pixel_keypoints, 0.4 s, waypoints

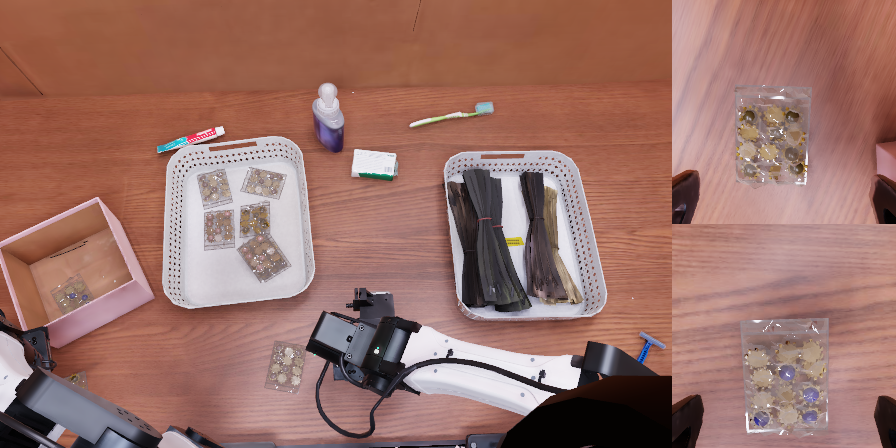R 60 211 823, 0 19 98, 100 -6 1, 82. L -460 248 781, -23 48 85, -37 -85 38, 82. Camera 896, 0 -42 -91

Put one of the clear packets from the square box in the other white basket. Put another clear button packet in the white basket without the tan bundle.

R542700500504695500568689500 L191723528210705525219802519
